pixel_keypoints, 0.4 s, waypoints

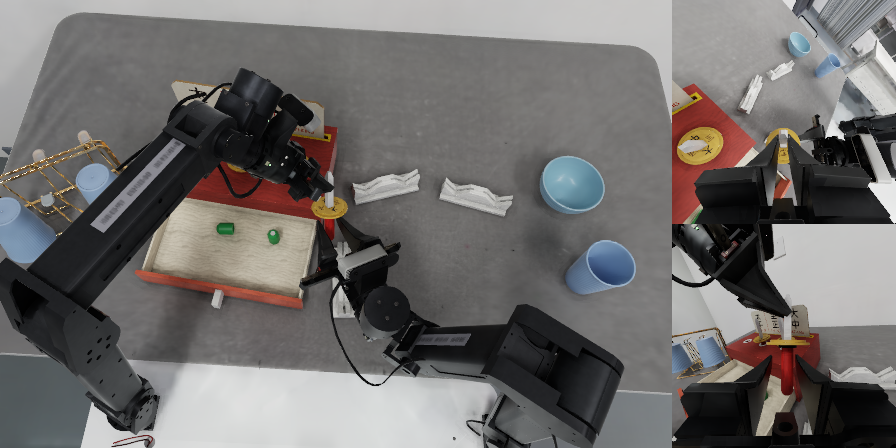R -9 1 775, -43 -83 36, 88 -30 36, 32. L -18 -60 734, 66 25 70, 51 54 -67, 10. Camera 876, 2 -38 -92

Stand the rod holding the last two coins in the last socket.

R544644474492552475523534478 L410386489476433495470424486
